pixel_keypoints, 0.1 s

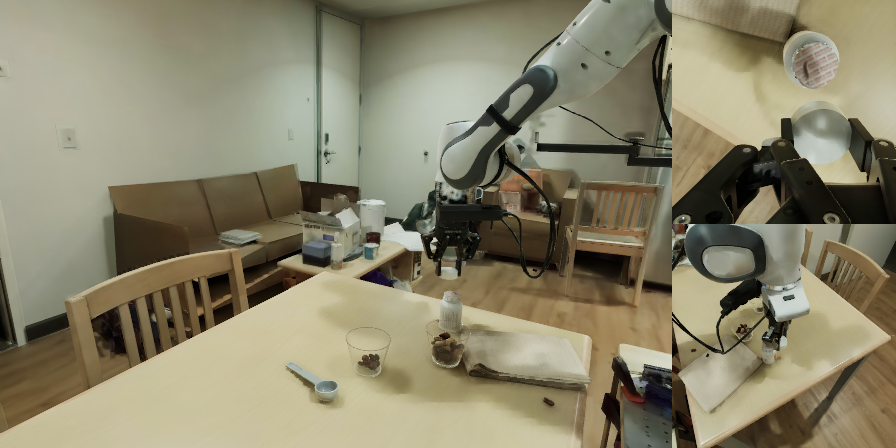R 270 113 975, 0 97 24, -100 1 -4, 44. Camera 471, 0 -97 -24

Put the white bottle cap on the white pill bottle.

R616500492617572491607572493
